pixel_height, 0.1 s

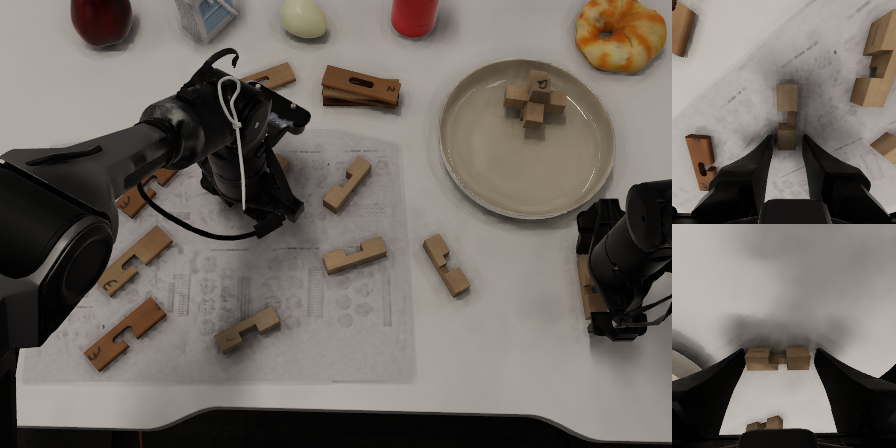R 297 842 259, 0 100 0, 1 0 -100, 84. L -89 842 358, 0 100 -1, 84 -1 -55, 34. Camera 859, 1 93 37, 100 -1 0

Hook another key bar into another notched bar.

R596287017500500500499 L249204016500500500497
